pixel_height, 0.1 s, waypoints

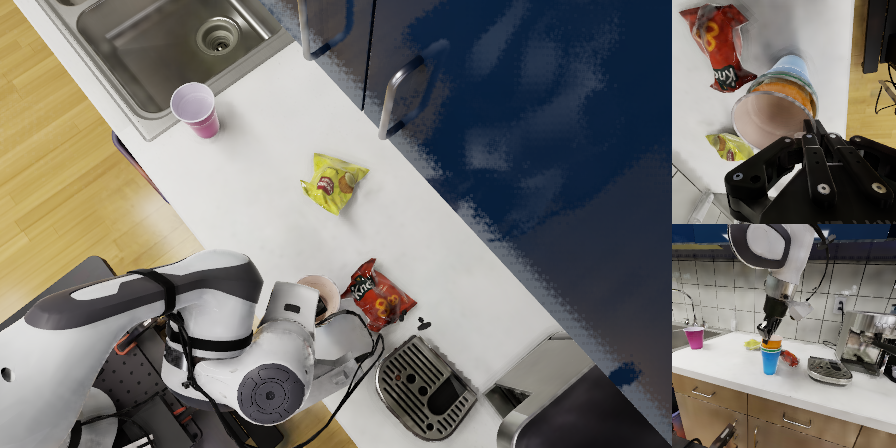R -76 867 78, -2 94 34, -86 16 -48, 6. Camera 1029, 0 96 26, 100 0 0

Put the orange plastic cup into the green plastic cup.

R295310163500501497530
